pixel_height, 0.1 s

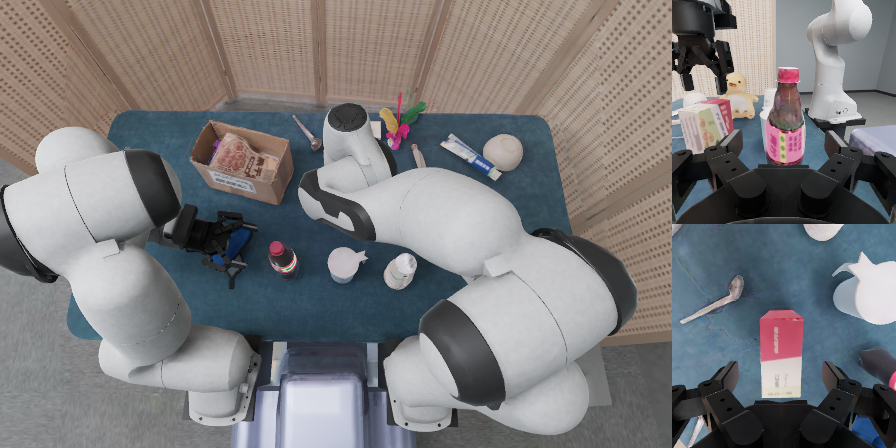R 25 901 412, 0 100 1, -48 1 -88, 85. L -200 911 276, 97 11 -20, -20 0 -98, 85. Camera 1081, 1 94 35, 100 -1 0

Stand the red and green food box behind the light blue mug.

R343190207499500500499 L250247170500500500499
